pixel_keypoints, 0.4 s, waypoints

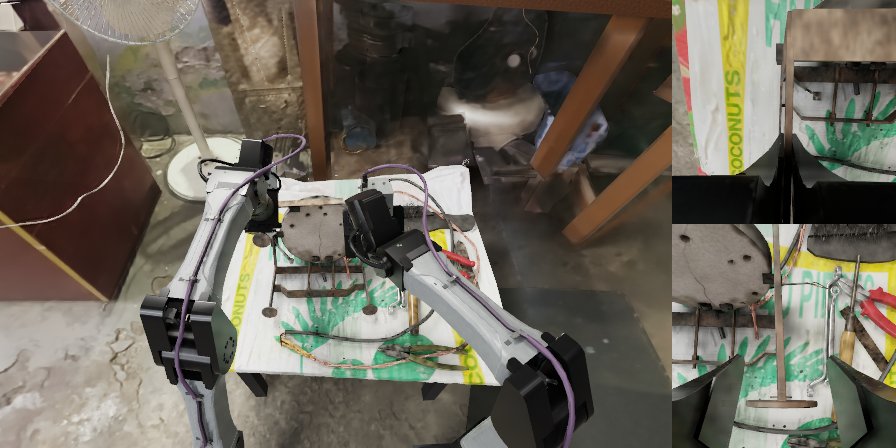R 78 37 779, 0 -23 97, 100 -7 -1, 68. L -157 18 814, -1 20 98, 100 -4 2, 4. Camera 854, -2 -62 -78

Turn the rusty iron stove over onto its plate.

R541551499511528498554523502 L421496500435512500428512500
